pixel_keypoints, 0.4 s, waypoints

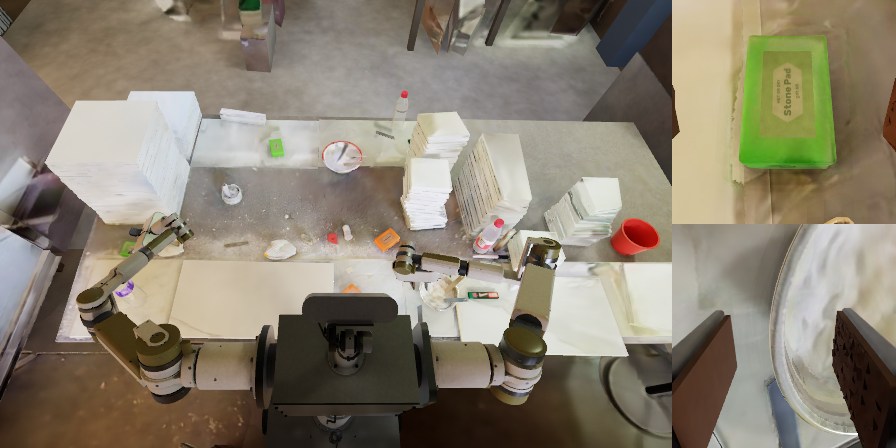R 320 236 1400, 31 55 77, 93 -1 -37, 40. L -777 74 1435, -72 31 62, 9 -85 52, 84. Camera 1368, 3 -52 -85

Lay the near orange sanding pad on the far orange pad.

R584560450571583458599579458 L316515500308511501299546501
